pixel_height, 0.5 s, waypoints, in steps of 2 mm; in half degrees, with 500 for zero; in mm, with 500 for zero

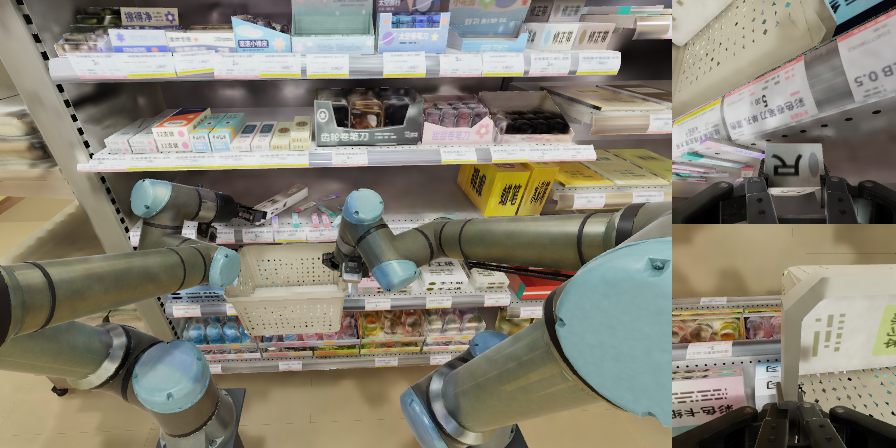R 15 587 631, -13 91 39, -99 -12 -4, 4. L -223 466 743, 47 55 69, -83 0 56, 37. Camera 1316, 0 56 83, 100 1 0

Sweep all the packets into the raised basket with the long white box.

R341272365501500500496 L255213425500499500463
